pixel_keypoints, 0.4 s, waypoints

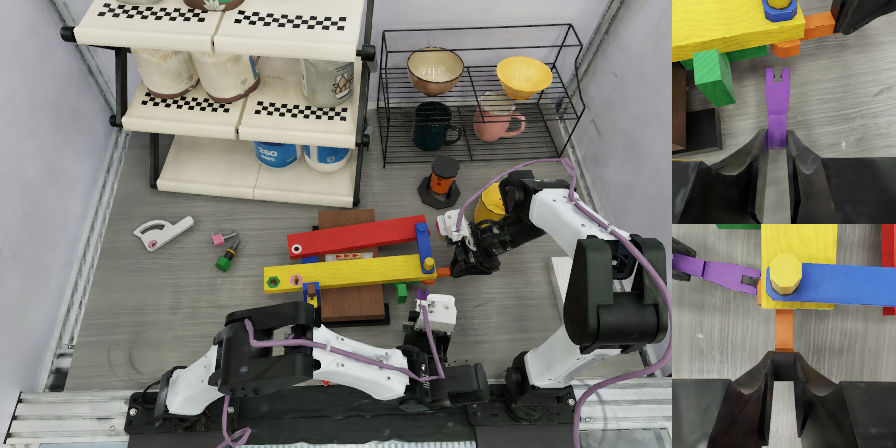R 234 87 970, -70 43 58, -9 -85 52, 14. L 163 181 937, 13 -63 77, 99 11 -8, 14. Camera 953, -1 -53 -85

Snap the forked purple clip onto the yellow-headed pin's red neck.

R673529500619573504617559496 L586724499592643498582641497
